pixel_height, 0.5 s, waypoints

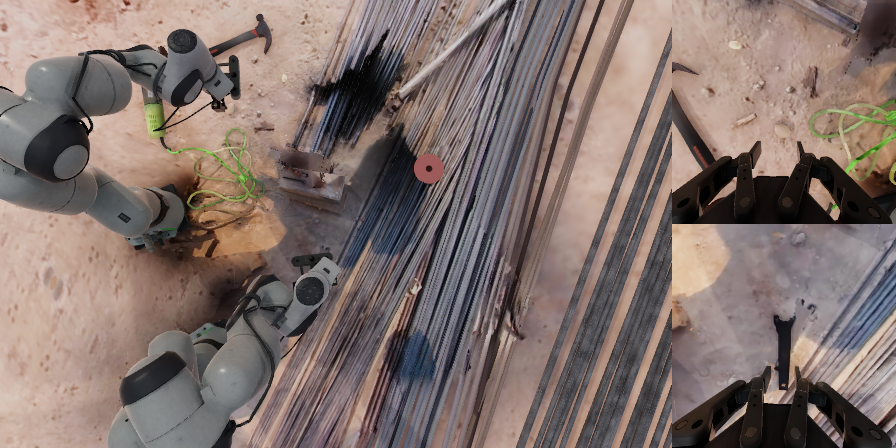R -56 1276 -100, 2 100 -1, 99 -2 13, 41. L -364 1226 506, -1 100 0, 6 0 -100, 60. Camera 1305, 1 100 7, 100 -1 0

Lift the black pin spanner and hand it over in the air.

R319280008501500501499 L224098079500500500499
